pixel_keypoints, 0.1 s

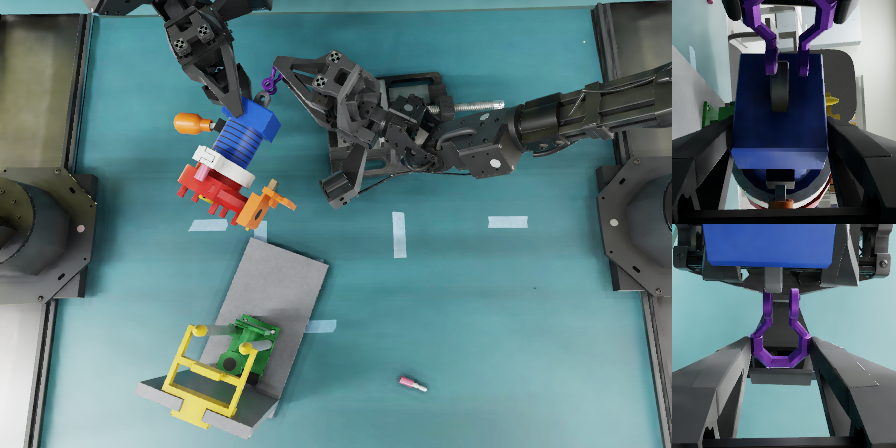R -61 -187 560, -86 -49 17, -14 -11 -98, 32. L -116 -135 563, 52 85 -14, -9 -11 -99, 46. Camera 673, -2 -23 -97

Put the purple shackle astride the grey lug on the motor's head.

R534340501454287493445266513 L362224500401326513414349489
